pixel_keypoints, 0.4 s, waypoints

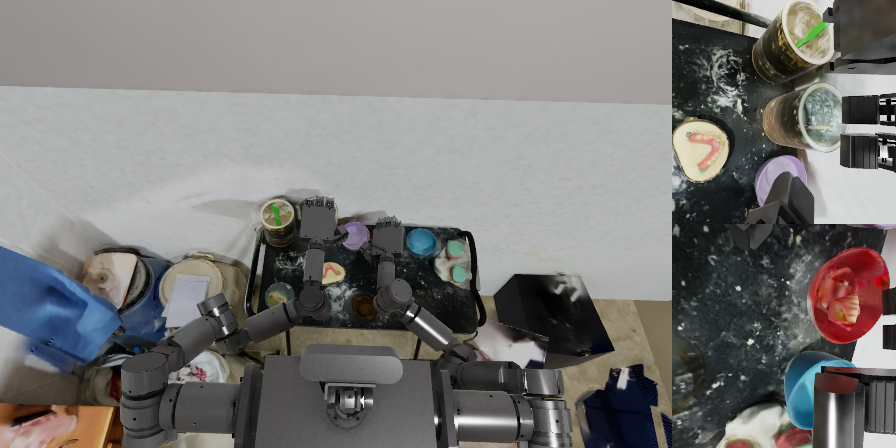R 173 83 1390, 12 45 89, -57 76 -30, 106, tips -59 -36 150, -93 -155 147, -70 -177 144, -5 -90 64. L -27 4 1253, 16 37 91, -38 -83 40, 36, tips -58 86 125, -61 126 120, -39 153 127, -11 105 32. Camera 1335, 1 -51 -86

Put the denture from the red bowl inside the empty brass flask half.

R553503506562503504546543509t500497499i502504500m502503500r500500499 L484479500487489501495515498t500500500i500499500m500499500r500500500
